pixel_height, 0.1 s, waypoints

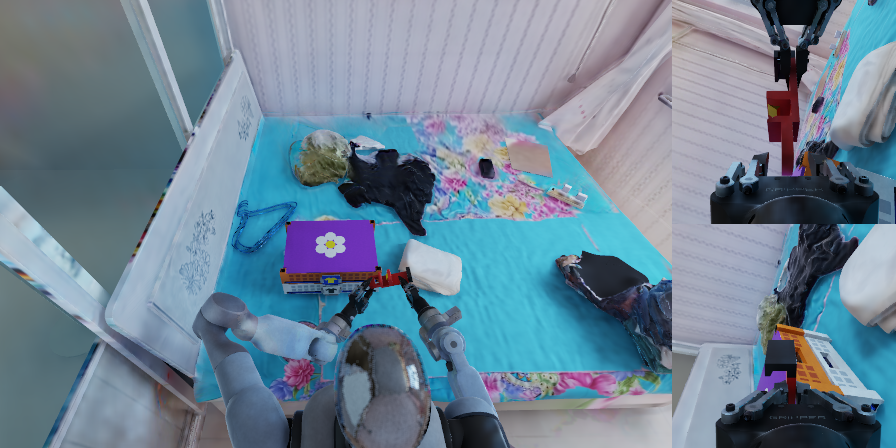R 229 1013 651, -33 25 91, 29 95 -16, 9. L 127 1034 647, 60 -4 80, 28 95 -16, 43. Camera 1236, 0 74 67, 100 0 0

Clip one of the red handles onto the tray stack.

R400279222500500500491 L372283202501499500457
